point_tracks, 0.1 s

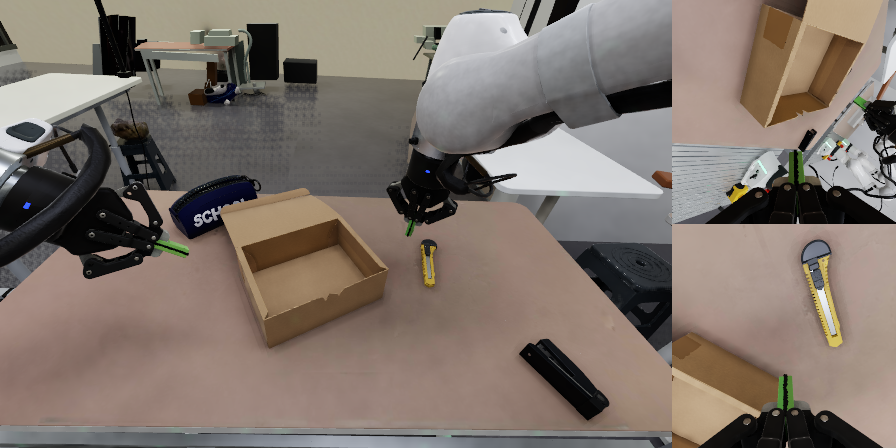R 147 8 570, -9 75 65, 88 37 -31, 0. L -216 34 395, 73 40 55, 41 -91 10, 0. Camera 484, 4 -78 -62
0: (429.0, 175.3, 0.491)
1: (406.1, 226.3, 0.573)
2: (415.8, 230.1, 0.566)
10: (67.3, 212.2, 0.329)
11: (180.7, 242.5, 0.396)
12: (173.8, 256.0, 0.394)

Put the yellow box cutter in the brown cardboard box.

0: (436.5, 181.0, 0.510)
1: (404.1, 227.5, 0.594)
2: (433.6, 236.9, 0.579)
10: (67.3, 212.0, 0.329)
11: (180.7, 242.4, 0.396)
12: (173.7, 256.0, 0.394)
